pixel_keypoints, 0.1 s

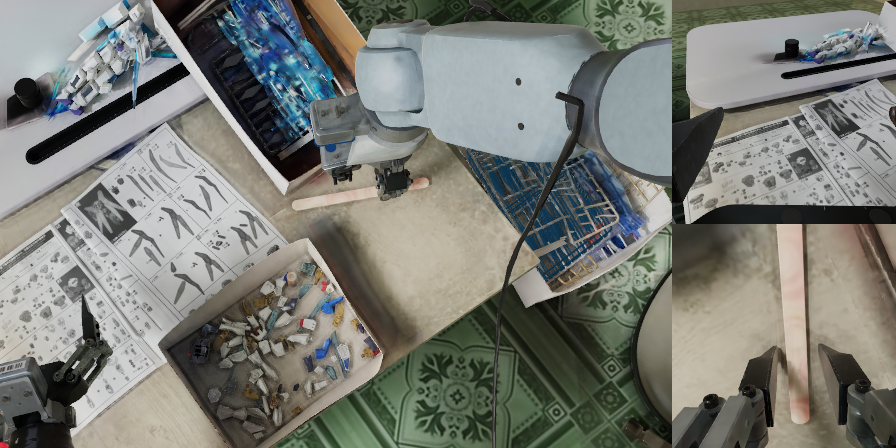R 61 -48 1065, -1 32 95, -18 -93 32, 29. L -323 88 881, -24 -80 56, 97 -24 7, 101. Camera 1245, 0 -33 -94

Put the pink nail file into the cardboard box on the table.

R553388501550468501543422500
